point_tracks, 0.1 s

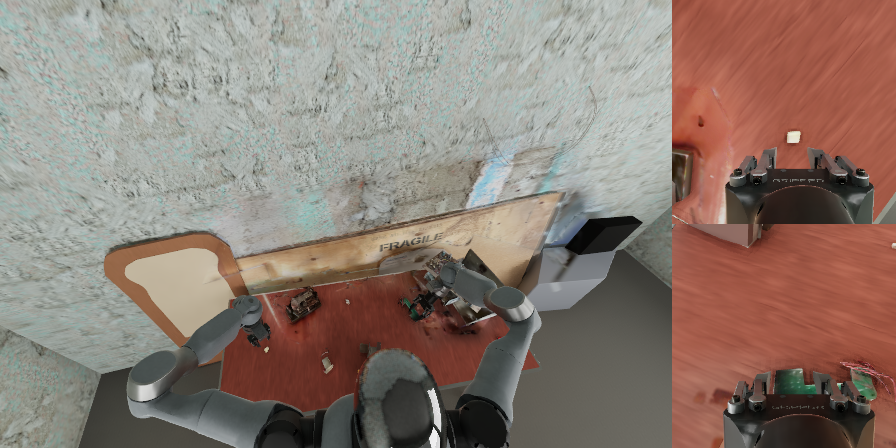R 362 432 1324, -44 75 50, -40 -66 64, 51. L -309 513 1215, 3 69 72, -75 50 -44, 38. Camera 1293, -3 -69 -72
0: (428.3, 300.3, 1.264)
1: (417.4, 322.7, 1.301)
2: (408.8, 309.6, 1.347)
10: (257.8, 331.3, 1.128)
11: (258.4, 347.5, 1.202)
12: (270.0, 338.3, 1.228)

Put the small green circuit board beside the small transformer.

0: (428.2, 301.1, 1.266)
1: (414.8, 319.5, 1.316)
2: (411.1, 314.0, 1.335)
10: (257.8, 331.4, 1.128)
11: (258.4, 347.5, 1.202)
12: (270.0, 338.3, 1.228)
